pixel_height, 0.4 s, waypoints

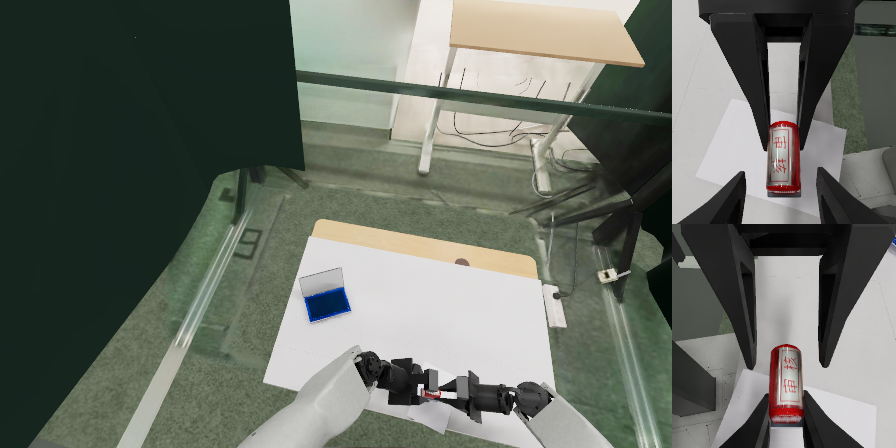R 243 926 125, -81 57 14, 17 0 98, 19. L 206 918 133, 76 64 -13, -17 0 -98, 43. Base. Camera 1021, -1 82 57, 100 2 0

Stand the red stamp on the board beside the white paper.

R458395089501504500481 L413382127501498501501 B500500500
